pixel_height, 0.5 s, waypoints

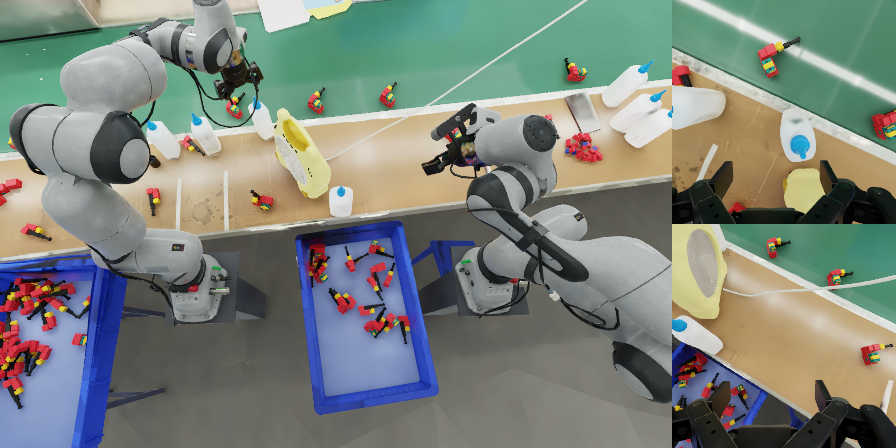R 278 852 482, -26 89 37, 79 -2 62, 89. L -300 941 756, -1 100 2, 84 0 54, 90. Camera 1179, 0 95 32, 100 0 0

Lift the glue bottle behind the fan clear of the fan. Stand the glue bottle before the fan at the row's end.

R402173292498475500501 L254096223498499499499
